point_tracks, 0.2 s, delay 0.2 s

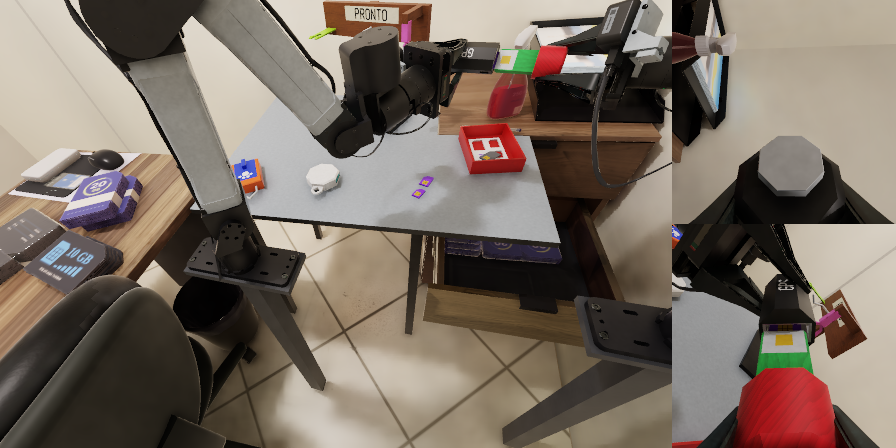R 310 -229 434, -76 -30 58, 21 -95 -22, 40. L 194 -267 488, 75 -60 29, -19 -61 -77, 40. Camera 438, -14 -67 -73
0: (669.2, 63.0, 0.364)
1: (544.8, 86.1, 0.441)
2: (559.9, 41.4, 0.428)
10: (406.0, 94.0, 0.454)
11: (458.9, 38.7, 0.465)
12: (454.4, 76.9, 0.512)

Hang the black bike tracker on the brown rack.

0: (662.7, 61.2, 0.366)
1: (540.6, 81.9, 0.442)
2: (554.0, 42.1, 0.430)
10: (405.6, 94.0, 0.454)
11: (456.9, 52.3, 0.481)
12: (455.4, 65.0, 0.497)
